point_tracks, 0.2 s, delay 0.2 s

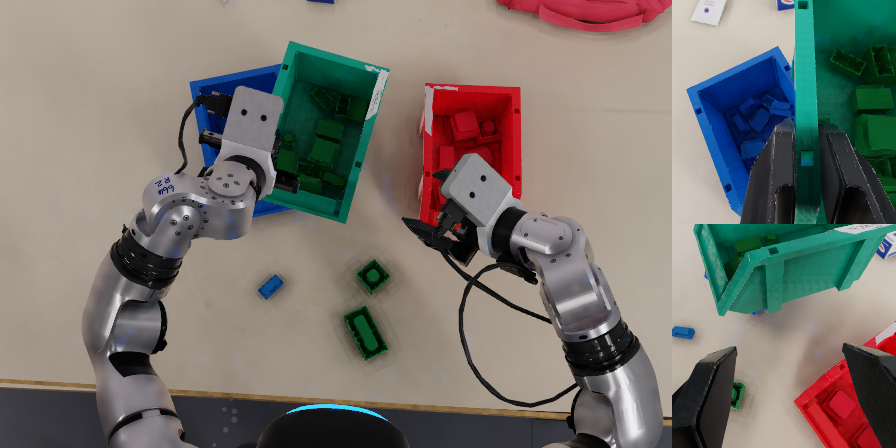R 98 -26 936, -70 -31 64, 57 -79 24, 58. L -77 -104 966, 17 -54 83, 96 28 -2, 11. Camera 1067, 0 -28 -96
0: (519.9, 235.3, 0.860)
1: (406.7, 228.6, 0.927)
2: (446.0, 171.9, 0.946)
10: (237.9, 184.7, 0.866)
11: (279.7, 134.7, 0.965)
12: (252.9, 127.0, 0.966)

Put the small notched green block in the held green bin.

0: (575.2, 264.6, 0.860)
1: (455.6, 255.0, 0.923)
2: (494.4, 195.6, 0.942)
10: (302.1, 201.4, 0.871)
11: (320.2, 145.7, 0.971)
12: (302.4, 144.5, 0.972)
